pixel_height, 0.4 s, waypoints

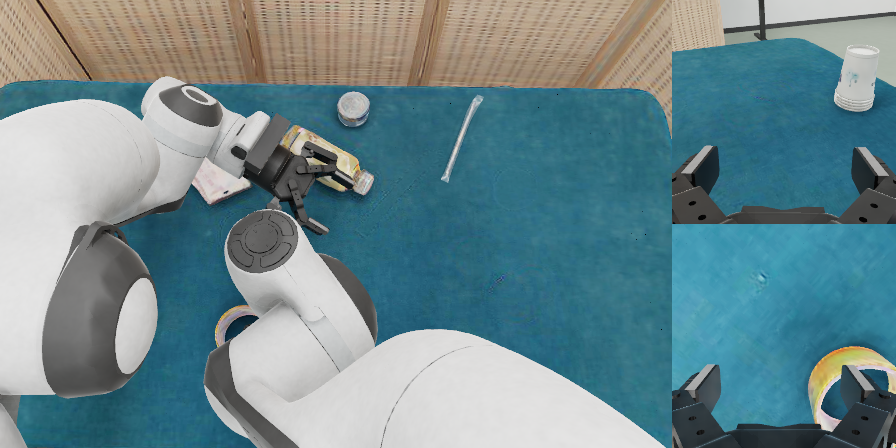R -70 766 172, 1 100 -1, -76 0 -65, 76. L -3 735 348, 85 32 -42, -45 -1 -90, 85. Camera 860, -1 92 40, 100 1 0

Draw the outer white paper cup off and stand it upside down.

R398342113500462501509 L383286081501499500500
